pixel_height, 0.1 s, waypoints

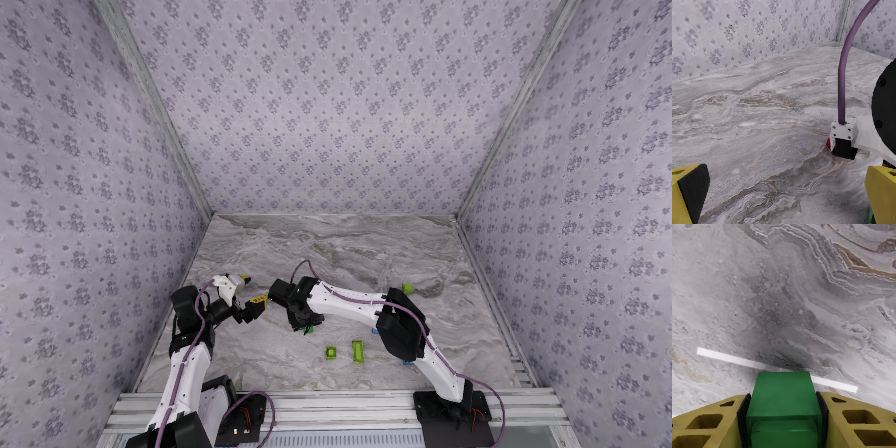R -74 841 345, -3 99 14, 95 -1 31, 31. L -216 697 386, 67 21 72, 74 -6 -67, 81. Camera 875, 2 73 68, 100 -3 0

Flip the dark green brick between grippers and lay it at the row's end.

R307320075498502516489 L264289180504510499501
